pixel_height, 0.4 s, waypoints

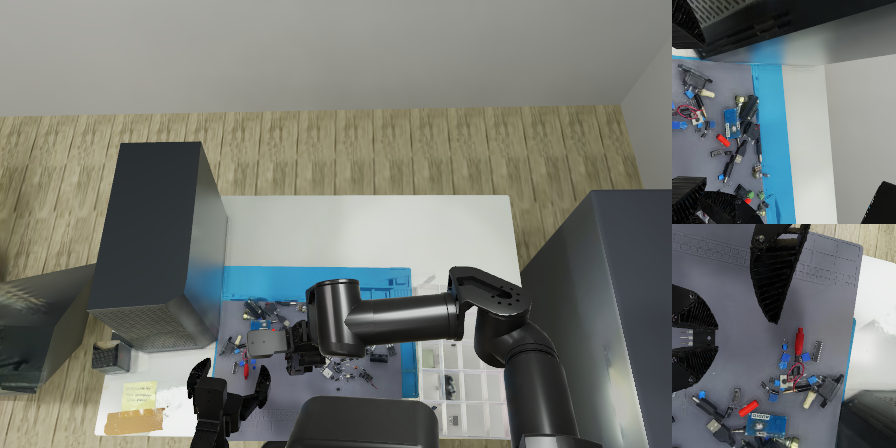R -107 1205 230, -30 95 -4, -14 0 99, 15. L -217 1156 222, 9 57 82, 99 2 -13, 105. Camera 1263, -1 91 42, 100 1 0

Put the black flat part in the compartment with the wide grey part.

R356381086500500500492
